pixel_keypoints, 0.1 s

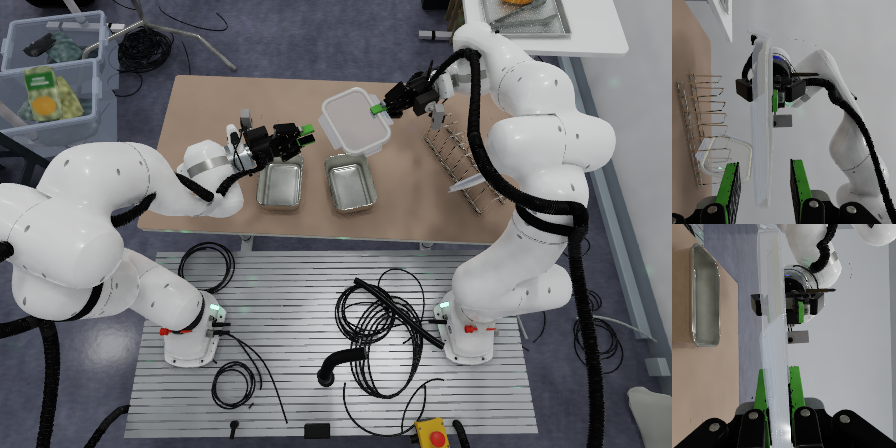R 110 -312 1066, -89 43 -12, -5 -36 -93, 14. L -72 -242 1039, 92 -36 16, 1 -39 -92, 40. Camera 1080, 1 -39 -92

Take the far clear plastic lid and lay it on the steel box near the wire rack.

R576312503538337495539330507 L432388500473357504474375497
